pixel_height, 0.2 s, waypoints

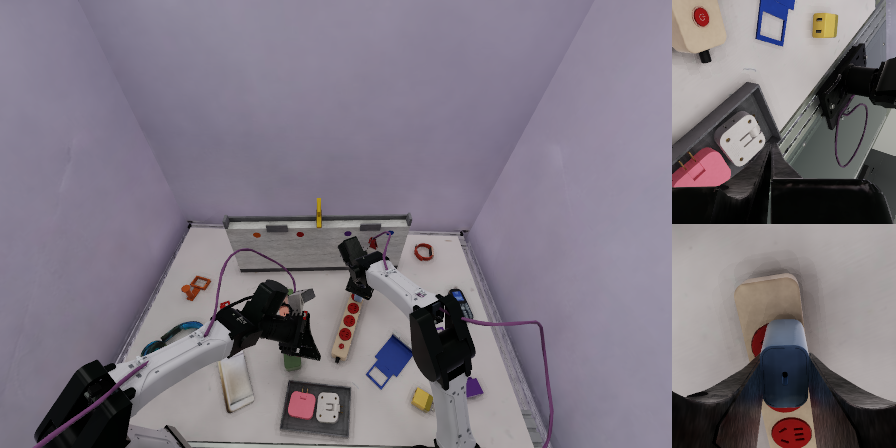R 102 818 482, 17 89 43, 90 4 -44, 28. L -28 737 260, 81 59 4, 57 -75 -33, 0. Camera 880, 2 72 69, 100 -3 0

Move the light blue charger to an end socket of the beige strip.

R364298063495508497472 L316353143
